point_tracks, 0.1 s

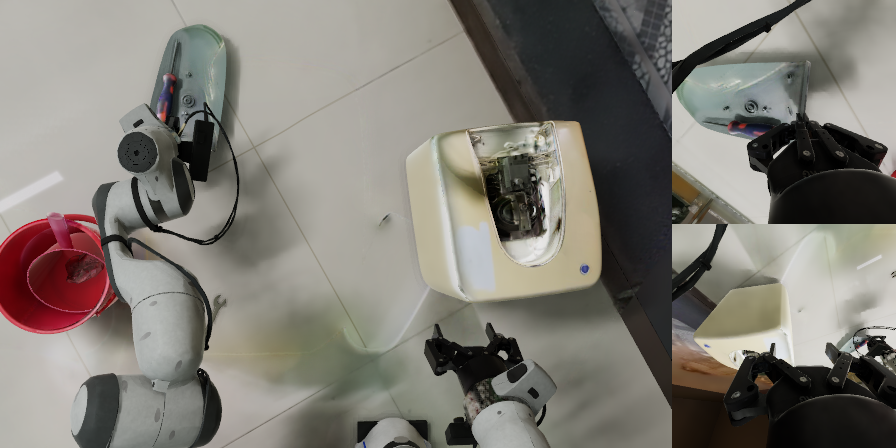R 219 180 943, -7 -45 89, -100 0 -7, 88. L -372 -186 1257, -9 -19 98, -18 97 17, 5. Camera 1336, 7 -3 -100
0: (482.7, 375.3, 0.836)
1: (491.7, 326.4, 0.947)
2: (431.2, 327.4, 0.939)
10: (164.8, 146.3, 1.140)
11: (175.2, 149.3, 1.260)
12: (176.6, 138.5, 1.255)

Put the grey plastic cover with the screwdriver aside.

10: (158.3, 131.3, 1.139)
11: (169.4, 134.7, 1.258)
12: (170.3, 126.1, 1.255)
